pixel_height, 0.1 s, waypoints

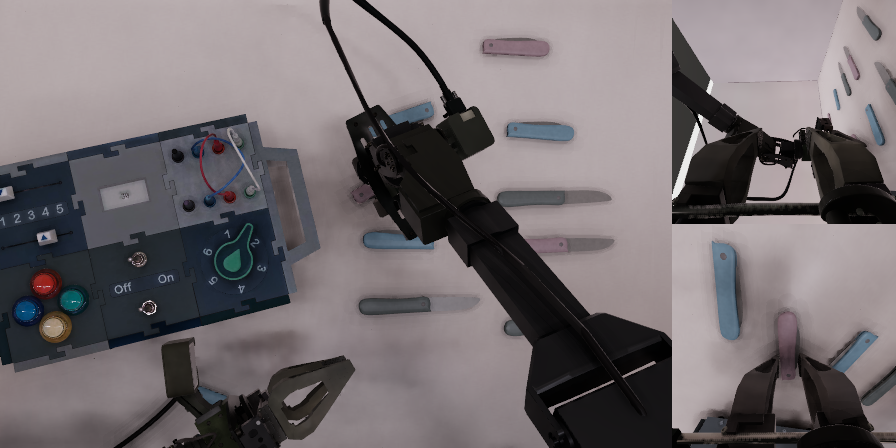R 144 829 122, 0 100 -1, 47 -1 -88, 22. L 75 651 -82, 84 0 54, 1 100 0, 44. Camera 844, 11 99 9, 99 -11 0

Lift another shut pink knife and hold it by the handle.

R386190087502474501478 L340370194500500500501
